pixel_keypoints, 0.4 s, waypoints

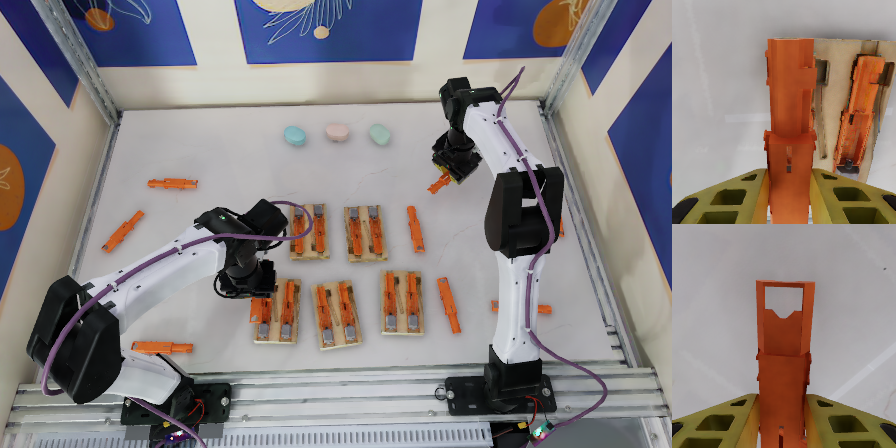R 258 -113 1076, 5 41 91, 67 66 -34, 22. L -156 135 932, 4 48 88, 100 -2 -4, 18. Camera 954, -2 -51 -86

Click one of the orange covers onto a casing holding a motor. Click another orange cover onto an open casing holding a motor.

R567421446554462446568465457 L441580514456615512444616511
